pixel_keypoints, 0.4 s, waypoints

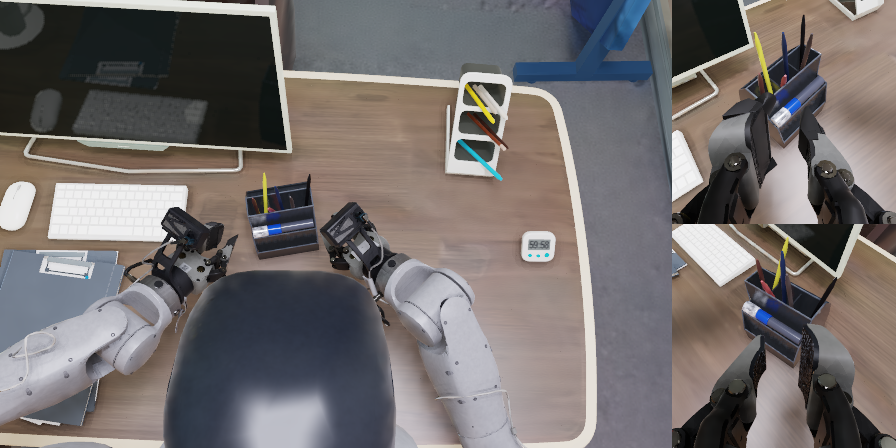R -11 7 1075, -66 -47 59, 70 -67 25, 24. L -186 23 1067, 54 -57 62, 82 54 -21, 15. Camera 1263, 0 -36 -93

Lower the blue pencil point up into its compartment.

done
